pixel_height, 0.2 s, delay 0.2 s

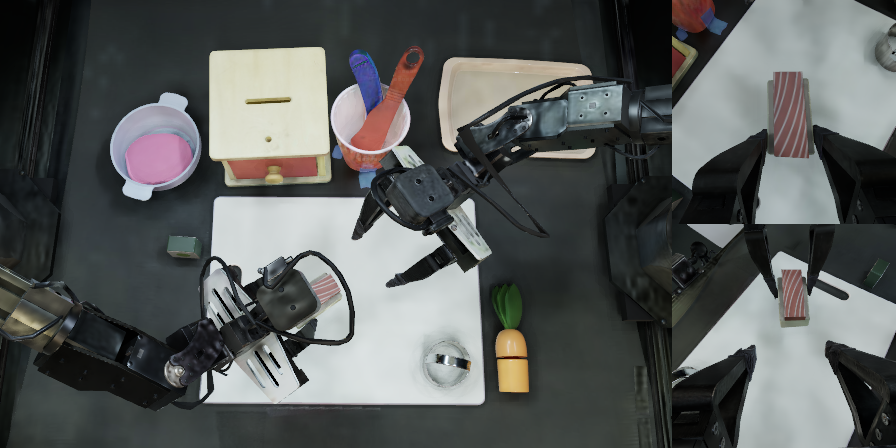R 46 689 153, -66 59 -46, -57 1 82, 57. L -46 737 101, 52 76 39, 57 3 -82, 37. Camera 826, 0 96 27, 100 0 0

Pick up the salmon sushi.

R378257137500500500499 L315304103498501497463
